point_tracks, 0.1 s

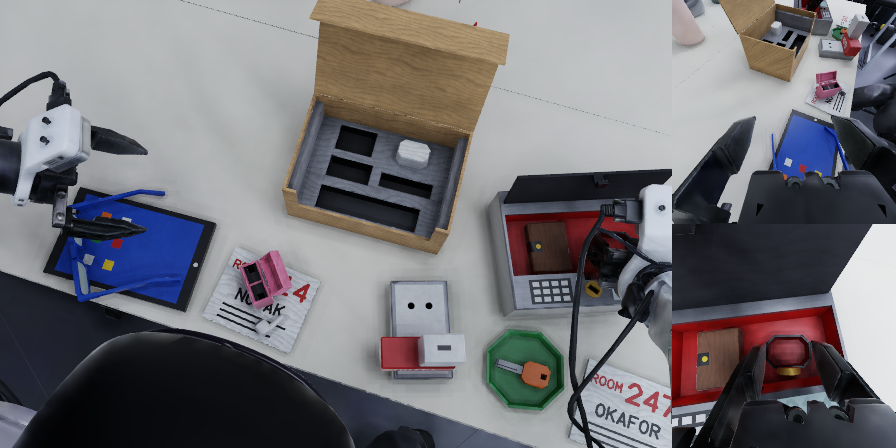R 300 22 660, 4 -35 94, 100 9 -1, 44. L -199 -35 610, 83 13 55, 11 92 -38, 82. Camera 669, 0 -31 -95
0: (663.8, 295.0, 0.548)
1: (583.3, 241.9, 0.661)
2: (642.5, 247.0, 0.660)
10: (2.2, 166.9, 0.544)
11: (136.4, 235.8, 0.590)
12: (137.9, 144.6, 0.629)

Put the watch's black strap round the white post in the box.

0: (677.7, 284.0, 0.521)
1: (612.2, 230.7, 0.633)
2: (631.4, 232.3, 0.632)
10: (2.1, 166.9, 0.544)
11: (136.4, 235.8, 0.590)
12: (138.0, 144.6, 0.629)
